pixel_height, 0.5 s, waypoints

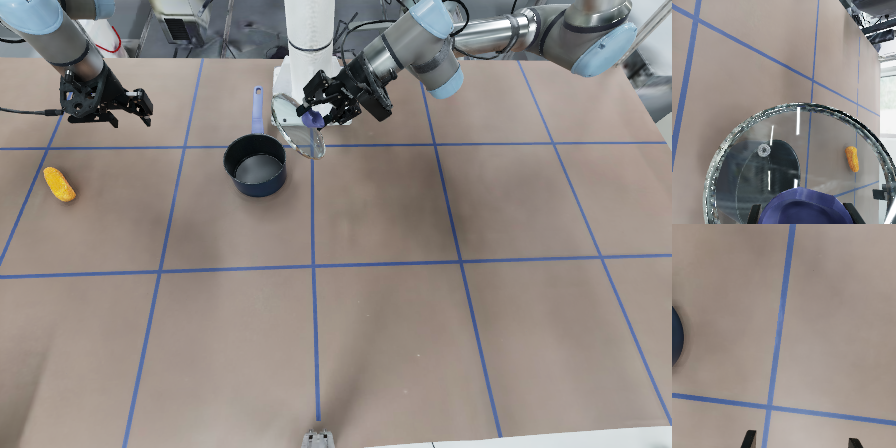R -463 605 541, -4 99 14, -99 -2 -12, 70. L -34 545 514, -74 65 -18, -63 -76 -14, 63. Camera 808, 4 91 42, 100 -4 0

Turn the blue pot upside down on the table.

R213087218501502499492 L364111306484498566459
